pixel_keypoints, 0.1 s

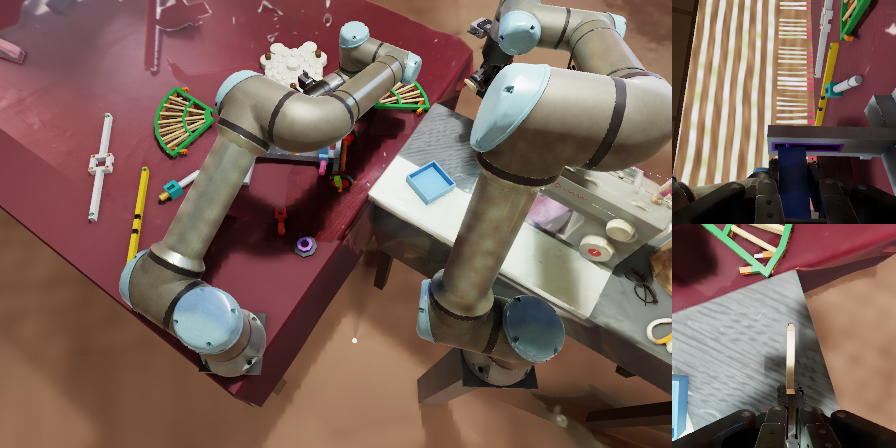R 391 -352 1097, 1 48 88, 80 -53 28, 6. L -158 -267 1097, -77 57 -28, 1 45 89, 26. Camera 975, -1 -47 -88

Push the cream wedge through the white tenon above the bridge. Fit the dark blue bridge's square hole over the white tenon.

R661246500643305501648301499 L475318500441354490440347510
